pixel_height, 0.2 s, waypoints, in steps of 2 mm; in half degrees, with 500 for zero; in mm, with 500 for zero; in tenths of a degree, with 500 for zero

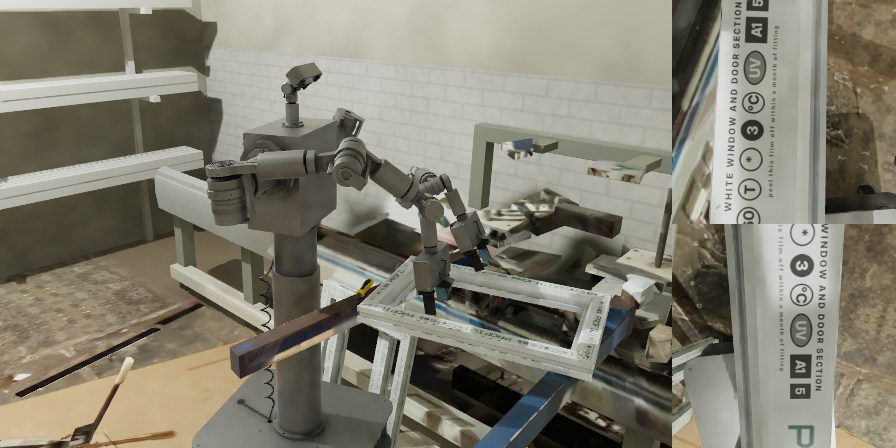R 273 771 1484, 14 99 -7, -48 0 -87, 82. L 464 776 1776, 43 88 -21, -45 1 -89, 81. Base. Camera 1840, 0 34 94, 100 0 0

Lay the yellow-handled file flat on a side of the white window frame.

R436303535500500500501 L482262532500500500501 B491500500
